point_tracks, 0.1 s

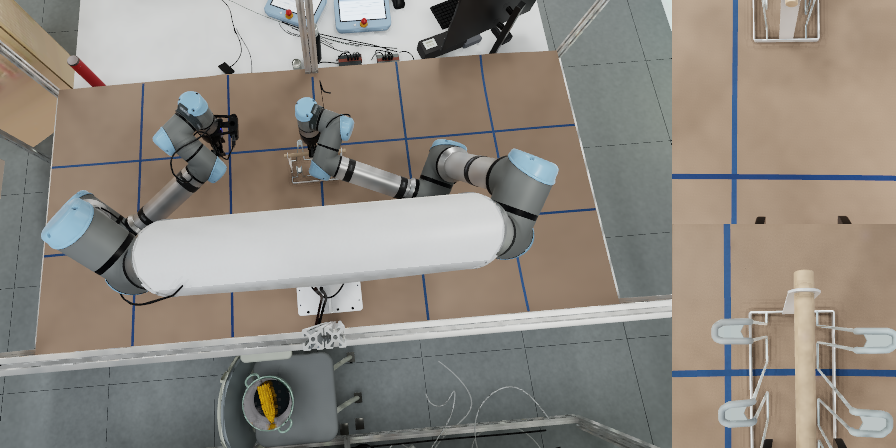R -91 -296 1554, 2 24 97, 9 97 -24, 44. L -420 -282 1451, 1 23 97, 8 97 -23, 50. Camera 1645, -1 -23 -97
0: (310.6, 135.6, 1.438)
1: (312.4, 141.9, 1.562)
2: (313.6, 156.8, 1.547)
10: (212.0, 132.8, 1.334)
11: (222.4, 156.5, 1.443)
12: (222.1, 139.0, 1.459)

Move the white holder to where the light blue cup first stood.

0: (311.2, 136.7, 1.444)
1: (312.9, 143.0, 1.568)
2: (314.1, 157.8, 1.553)
10: (211.7, 132.8, 1.334)
11: (222.2, 156.5, 1.443)
12: (221.9, 138.9, 1.459)
